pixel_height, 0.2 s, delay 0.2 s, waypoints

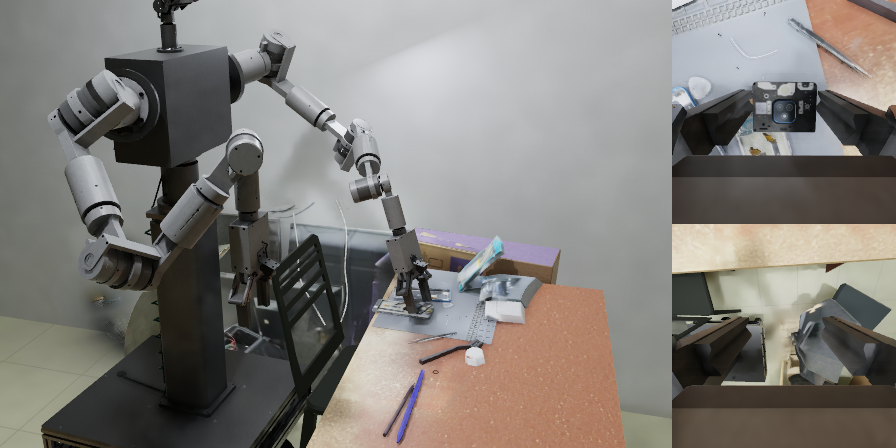R -161 656 1272, 1 100 2, -32 2 -95, 74. L 227 871 1741, 28 94 -19, -57 0 -82, 69. Camera 919, 0 34 94, 100 0 0

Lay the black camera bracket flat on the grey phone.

R255315263500500500500 L424303046500474500498
